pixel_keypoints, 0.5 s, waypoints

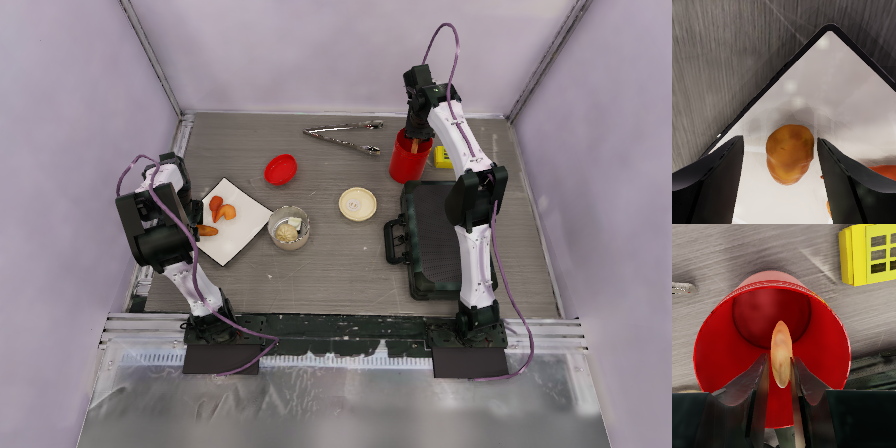R 231 -246 1063, 16 -4 99, 97 18 -15, 14. L -400 17 1049, -29 54 79, -5 -83 55, 51. Camera 981, 1 -47 -88

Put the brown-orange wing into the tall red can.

R581365549573380543579381546 L362473511366491514361527511
